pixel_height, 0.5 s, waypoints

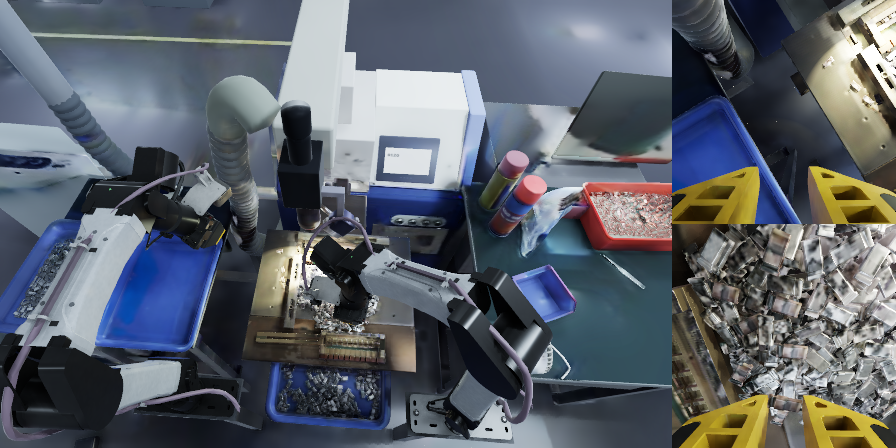R 38 779 278, -3 100 3, 25 -2 97, 17. L -258 623 397, 22 90 38, 83 3 -56, 24. Camera 872, 1 84 55, 100 -1 0

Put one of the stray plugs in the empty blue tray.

R350318102500480499494 L237239203500537500500
